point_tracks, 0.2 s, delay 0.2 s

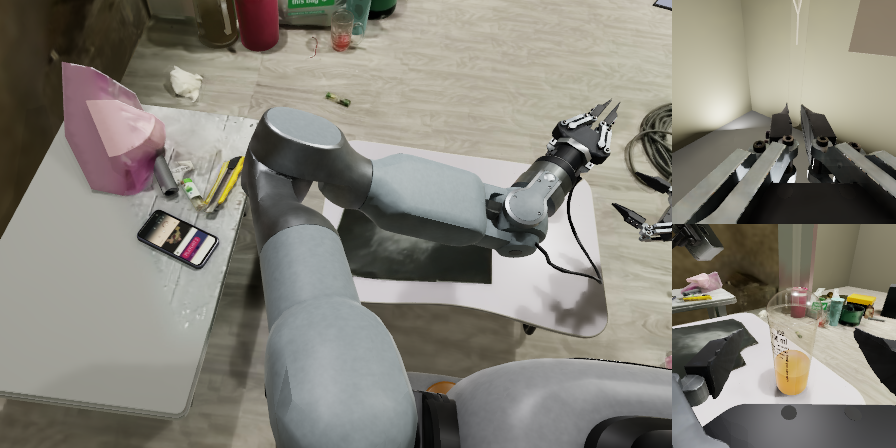R 543 -67 909, -74 -59 33, 68 -64 37, 92. L 464 -201 811, 68 -68 28, -73 -62 28, 10. Camera 923, 5 -46 -88
0: (688.1, 226.1, 0.870)
1: (611.6, 206.9, 0.888)
2: (638.7, 170.5, 0.930)
10: (574.8, 149.6, 0.778)
11: (605.4, 99.1, 0.816)
12: (621.7, 109.0, 0.807)

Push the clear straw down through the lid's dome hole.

0: (688.0, 226.1, 0.870)
1: (611.6, 206.9, 0.888)
2: (638.7, 170.6, 0.930)
10: (558.0, 170.8, 0.832)
11: (589.0, 124.0, 0.870)
12: (600.6, 131.4, 0.863)
